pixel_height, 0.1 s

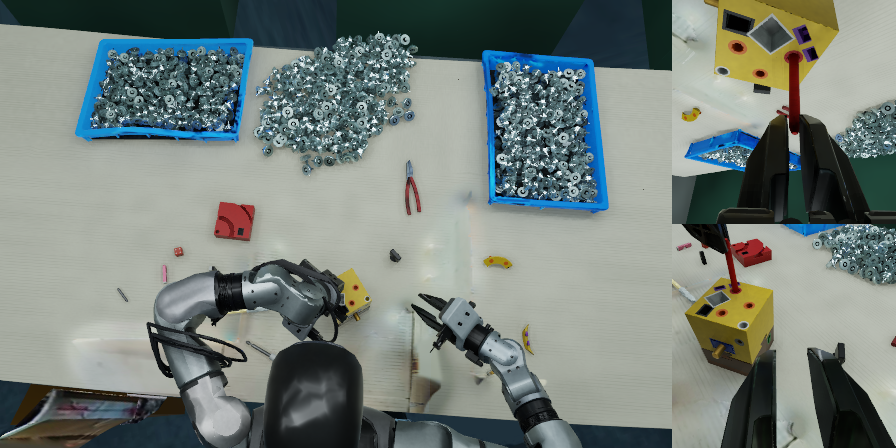R 158 1007 183, -73 35 59, 63 0 78, 16. L 10 1002 220, 31 87 39, -77 0 63, 6. Camera 1158, 1 95 31, 100 -1 0

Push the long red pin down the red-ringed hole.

R421303150500500500499 L337283147500500500494
